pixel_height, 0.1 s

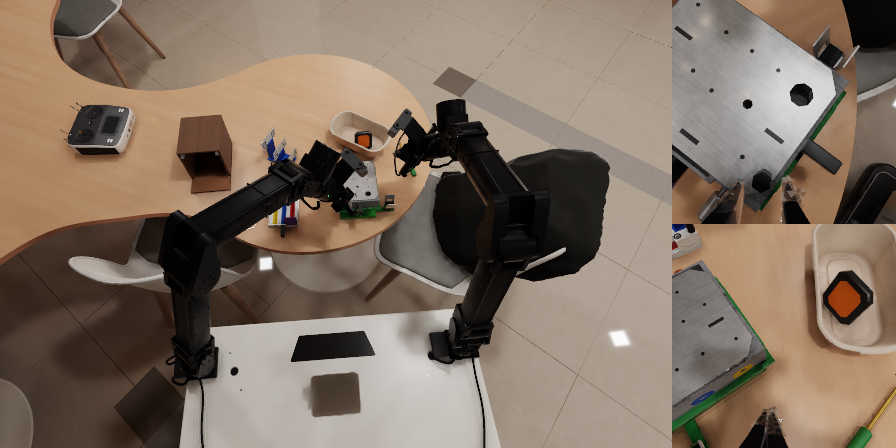R 151 770 610, -58 71 40, 56 0 83, 0. L 13 799 505, 45 82 35, 62 0 -78, 20. Camera 927, -1 88 47, 100 1 0

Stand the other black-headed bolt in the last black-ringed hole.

R397154157500500500500 L346196118500499500499
